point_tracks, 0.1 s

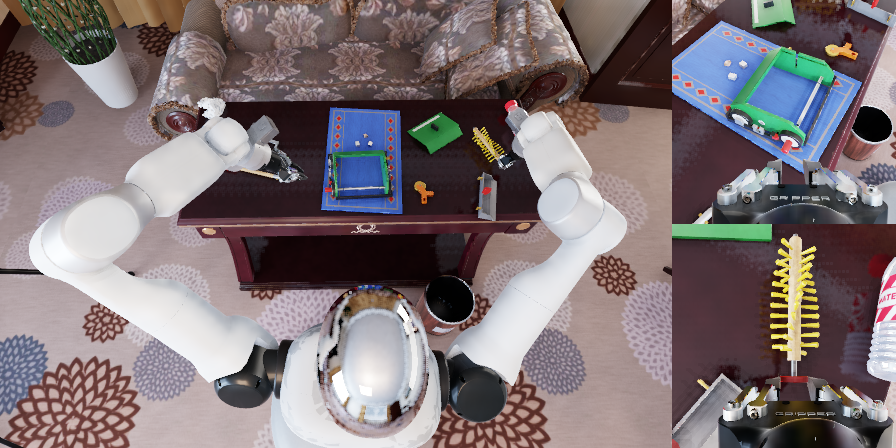R 536 -189 1239, 11 12 99, 86 -50 -3, 30. L -90 -135 1062, 50 13 86, 48 78 -40, 23. Camera 1054, 1 -46 -89
0: (517.9, 153.2, 1.120)
1: (497.7, 168.5, 1.239)
2: (511.4, 160.6, 1.238)
10: (274.9, 163.0, 0.960)
11: (306.4, 180.4, 1.054)
12: (299.4, 168.8, 1.071)

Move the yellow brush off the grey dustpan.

0: (517.2, 155.3, 1.128)
1: (501.3, 168.0, 1.246)
2: (506.7, 164.8, 1.246)
10: (274.9, 163.0, 0.960)
11: (306.4, 180.5, 1.054)
12: (299.3, 168.9, 1.071)
